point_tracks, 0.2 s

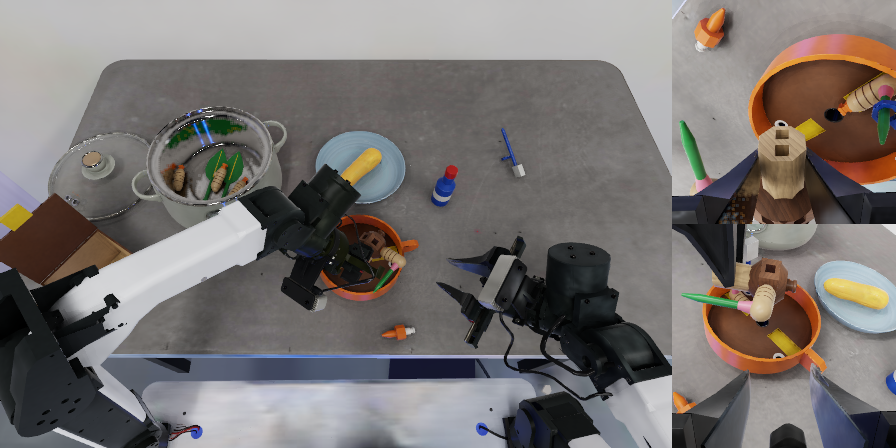R 173 78 610, -64 -20 74, 53 -82 24, 35. L 35 62 656, 47 32 82, -73 -38 56, 26. Camera 739, 0 -47 -88
0: (527.9, 302.0, 0.522)
1: (441.1, 290.5, 0.604)
2: (457.7, 259.8, 0.617)
10: (321.0, 241.1, 0.557)
11: (347.0, 255.6, 0.669)
12: (368.4, 267.7, 0.643)

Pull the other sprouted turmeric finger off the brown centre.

0: (524.4, 303.1, 0.524)
1: (439.4, 291.2, 0.608)
2: (453.7, 257.9, 0.614)
10: (320.9, 241.2, 0.557)
11: (352.8, 259.0, 0.662)
12: (362.1, 264.2, 0.650)
